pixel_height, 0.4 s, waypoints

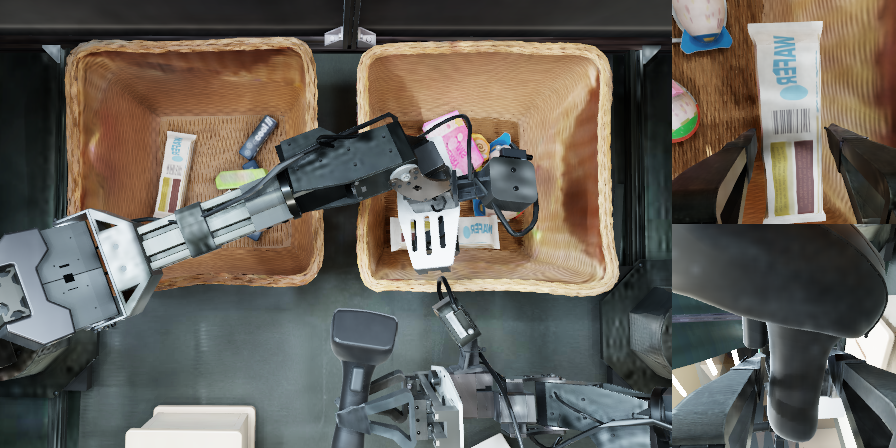R 11 561 -169, -100 2 -1, 2 100 0, 38. L 132 661 22, 39 87 -29, 0 -32 -95, 44. Camera 801, 0 100 5, 100 0 0

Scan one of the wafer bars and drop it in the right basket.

R346409239499501501462 L434231086499500501489
